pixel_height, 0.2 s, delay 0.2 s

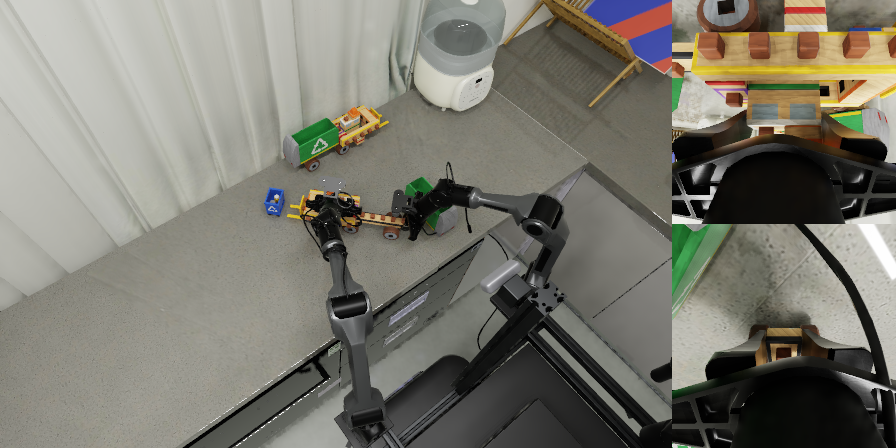R 217 1240 768, -35 93 8, -21 1 -98, 31. L 3 1184 812, 18 61 77, -98 4 20, 63. Camera 1302, 0 85 52, 100 0 0

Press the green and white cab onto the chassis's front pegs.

R405222057500501502469 L336198123504501504459
